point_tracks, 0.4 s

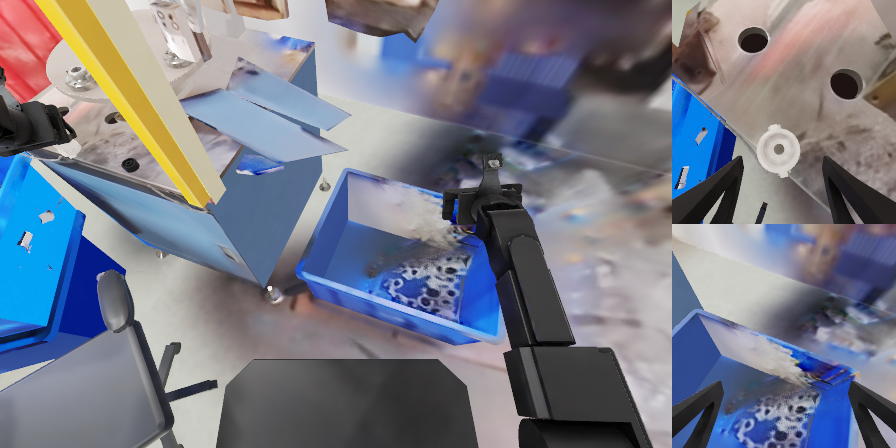R 293 -69 648, 7 -44 89, 99 -6 -11, 99. L -549 -169 579, -20 -10 97, 94 -29 16, 63. Base. Camera 1093, 0 -50 -87
0: (493.0, 215.0, 0.540)
1: (442.6, 194.1, 0.654)
2: (499.9, 190.0, 0.641)
10: (-3.7, 122.8, 0.462)
11: (75.7, 131.5, 0.586)
12: (29.2, 142.0, 0.573)
base: (0.000, 0.000, 0.000)

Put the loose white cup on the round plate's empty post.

10: (2.2, 124.6, 0.475)
11: (78.5, 133.1, 0.598)
12: (33.2, 143.5, 0.585)
